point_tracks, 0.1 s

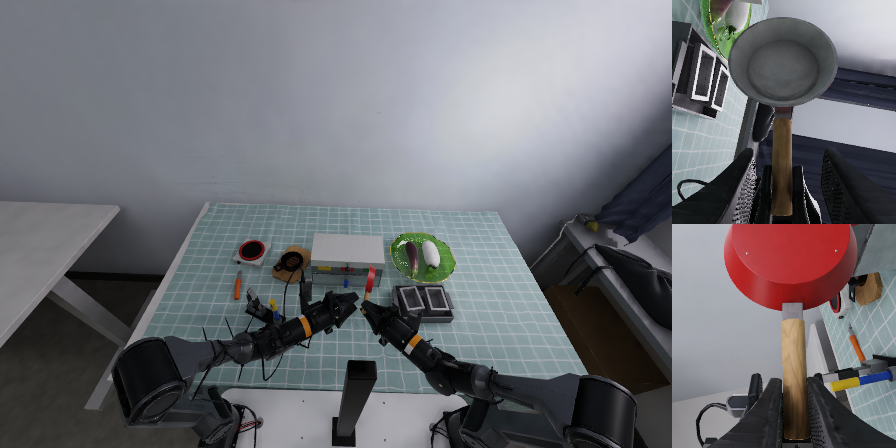R 81 219 703, -69 -45 57, -6 81 58, 13. L 42 206 709, 85 -26 47, 6 -82 -58, 36. Camera 865, 2 -70 -71
0: (405.3, 339.7, 0.635)
1: (367.8, 303.6, 0.694)
2: (366.2, 311.6, 0.713)
10: (311.5, 321.8, 0.653)
11: (353.0, 295.1, 0.693)
12: (350.9, 308.9, 0.725)

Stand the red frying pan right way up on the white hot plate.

0: (405.3, 339.6, 0.635)
1: (367.5, 305.1, 0.697)
2: (366.5, 310.0, 0.709)
10: (312.0, 321.1, 0.653)
11: (353.5, 294.2, 0.692)
12: (351.4, 308.0, 0.725)
